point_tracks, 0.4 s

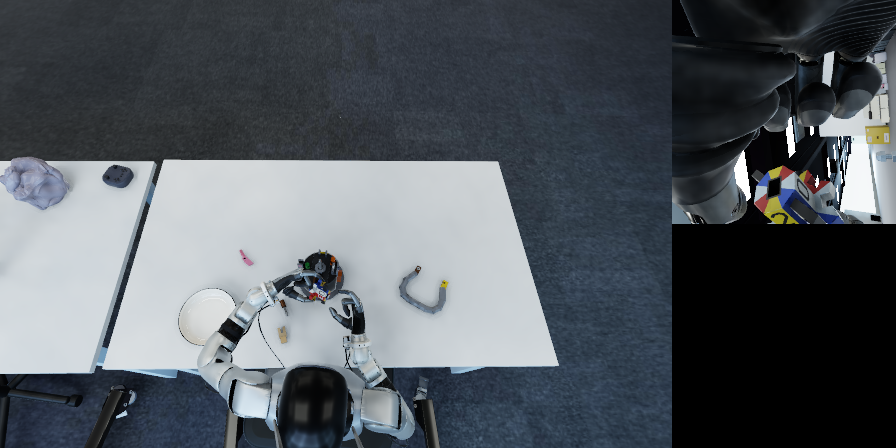R 0 206 899, -70 -49 -52, 48 -86 17, 42, tips -38 68 132, -37 123 130, -32 75 77, -47 78 73, -57 81 60. L -58 183 930, 87 45 -20, 49 -86 17, 51, tips 10 66 135, 8 131 131, 14 81 76, 29 84 75, 42 84 66. Camera 1121, 2 -48 -88
0: (365.5, 317.2, 0.961)
1: (330.3, 312.1, 0.894)
2: (341.5, 291.2, 0.904)
3: (-0.038, 0.068, 0.132)
4: (-0.037, 0.123, 0.130)
5: (-0.032, 0.075, 0.077)
6: (-0.047, 0.078, 0.073)
7: (-0.057, 0.081, 0.060)
10: (278.5, 269.5, 0.954)
11: (321.3, 279.1, 0.936)
12: (308.4, 302.1, 0.924)
13: (0.010, 0.066, 0.135)
14: (0.008, 0.131, 0.131)
15: (0.014, 0.081, 0.076)
16: (0.029, 0.084, 0.075)
17: (0.042, 0.084, 0.066)

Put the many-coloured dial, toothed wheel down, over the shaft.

0: (365.4, 317.4, 0.961)
1: (329.8, 313.2, 0.893)
2: (341.7, 290.6, 0.904)
10: (282.3, 269.4, 0.955)
11: (320.4, 287.1, 0.929)
12: (315.9, 294.9, 0.925)
